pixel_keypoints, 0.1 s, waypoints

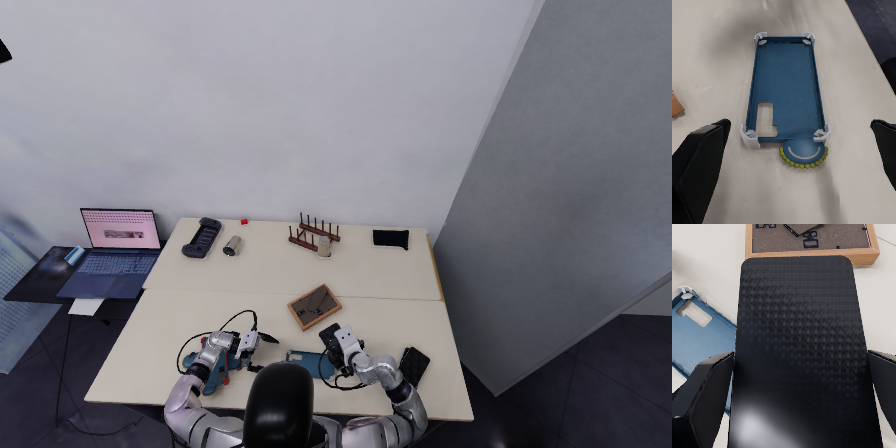R 12 383 913, -41 3 91, 85 -36 39, 75. L -201 416 923, 90 36 25, -9 71 -70, 82. Camera 1036, 2 -70 -71

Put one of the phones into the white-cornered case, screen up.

R518695516486694500503667505 L400681500433723497441670504
